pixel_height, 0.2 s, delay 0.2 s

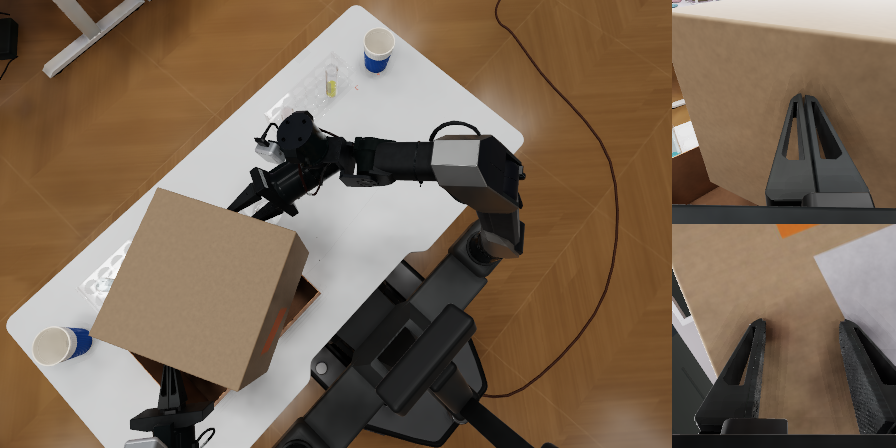R -158 614 150, -83 32 -46, 42 89 -15, 44. L -251 597 -92, -12 -5 99, 99 -3 12, 0. Camera 878, 0 98 21, 100 0 0

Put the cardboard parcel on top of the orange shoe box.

R243228255499492508499 L178364265501503503500
